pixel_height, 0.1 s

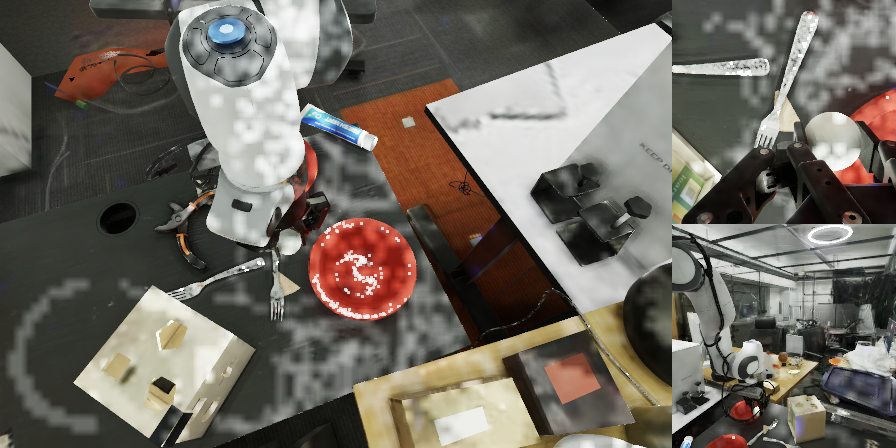R -71 522 228, 1 100 -2, 91 0 42, 39. Camera 624, 0 89 45, 100 0 0

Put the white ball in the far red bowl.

R311248102502496501461
